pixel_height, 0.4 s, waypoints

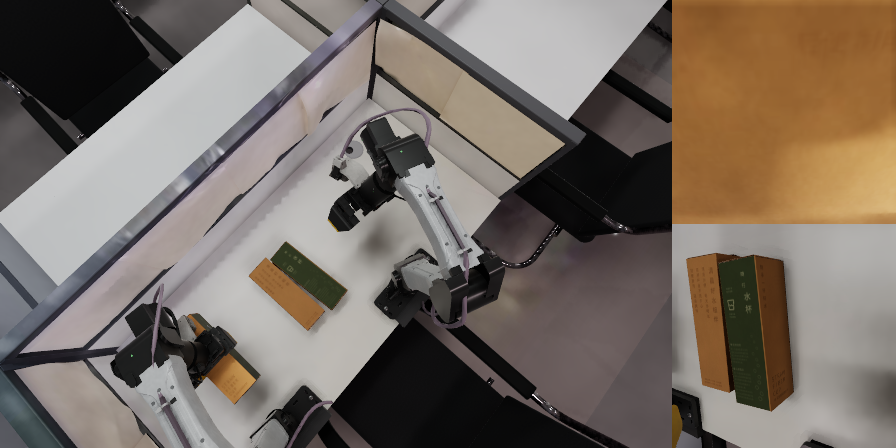R 32 792 238, -50 84 -20, 59 50 64, 94. L -259 849 -78, 15 98 -13, 67 -1 74, 66. Camera 1009, 0 97 26, 100 0 0

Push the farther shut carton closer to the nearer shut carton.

R349212217500500500499 L266311154497496498498
